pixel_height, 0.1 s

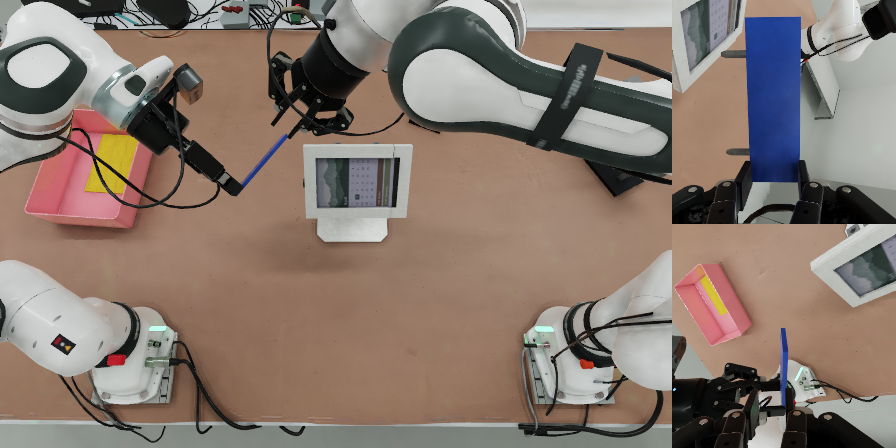R -75 509 353, -55 83 -7, 76 46 -47, 27. L -171 599 292, 71 52 -48, 33 -84 -43, 42. Camera 1036, 0 93 36, 100 0 0

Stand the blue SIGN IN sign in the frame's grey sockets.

R285125528501500500499 L233178454495495498459
